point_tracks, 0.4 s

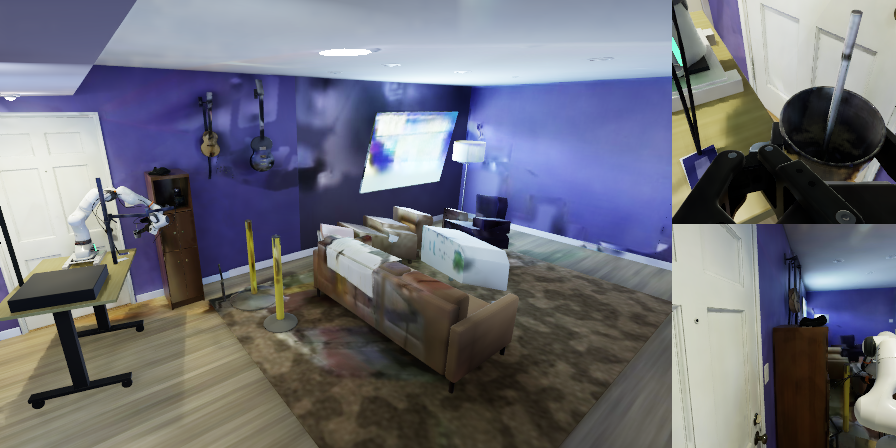R -1878 82 3332, -92 36 18, 7 -29 95, 66. Camera 1035, 0 -95 -31
0: (147.9, 228.2, 3.310)
1: (134.7, 234.2, 3.290)
2: (140.3, 231.3, 3.373)

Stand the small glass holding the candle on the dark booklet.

0: (144.8, 231.0, 3.299)
1: (132.0, 237.9, 3.274)
2: (135.8, 235.1, 3.346)
